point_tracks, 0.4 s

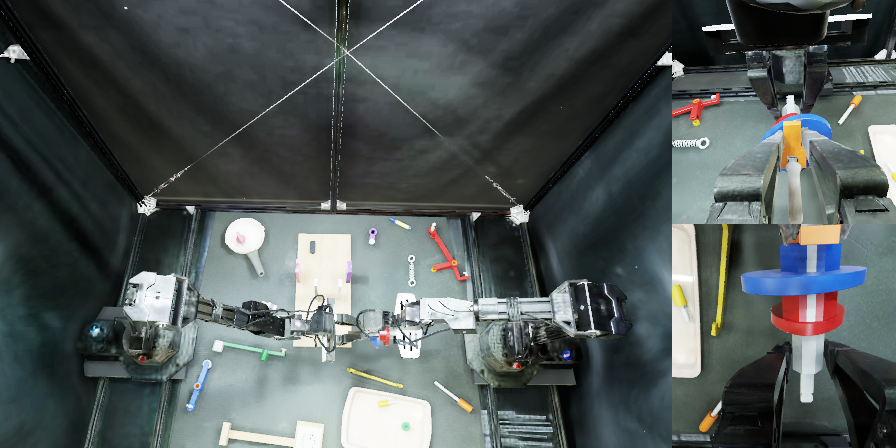R 156 281 1117, -19 44 88, 1 -89 45, 22. L 76 265 1083, 99 7 12, -1 91 -42, 13. Camera 1249, 2 -43 -90
0: (413.4, 322.8, 1.011)
1: (397.5, 342.4, 1.107)
2: (396.7, 325.9, 1.126)
10: (318.4, 328.9, 1.069)
11: (366.7, 337.3, 1.077)
12: (366.4, 324.0, 1.090)

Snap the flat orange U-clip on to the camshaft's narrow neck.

0: (413.4, 322.9, 1.011)
1: (397.2, 338.1, 1.112)
2: (396.8, 330.2, 1.121)
10: (317.6, 329.2, 1.074)
11: (365.8, 334.9, 1.082)
12: (365.6, 326.8, 1.091)
